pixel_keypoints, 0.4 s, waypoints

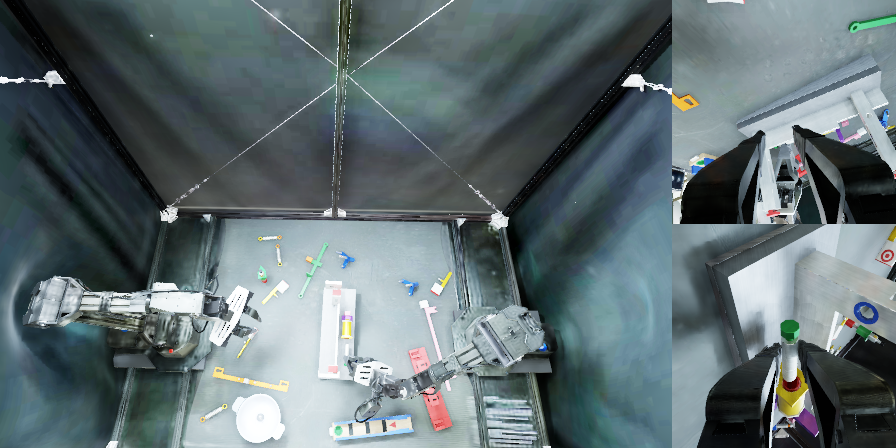R 37 394 1137, -67 -8 74, -69 -30 -66, 11. L -219 276 1060, 43 40 81, 43 -88 21, 18. Camera 1244, 2 -45 -89

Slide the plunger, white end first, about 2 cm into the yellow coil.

R543719501514699498510699504 L392637500424640500417660500
